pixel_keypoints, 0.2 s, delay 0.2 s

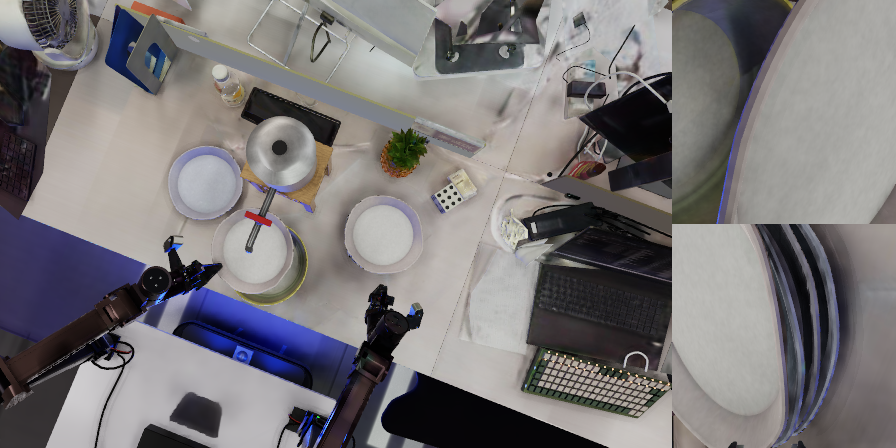R 108 164 1393, 8 -63 77, -11 76 64, 14. L -282 104 1332, 74 -29 61, 53 -29 -79, 3. Camera 1514, 0 -7 -100

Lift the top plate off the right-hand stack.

R542652498544591499543602496 L337592500383564502382567498
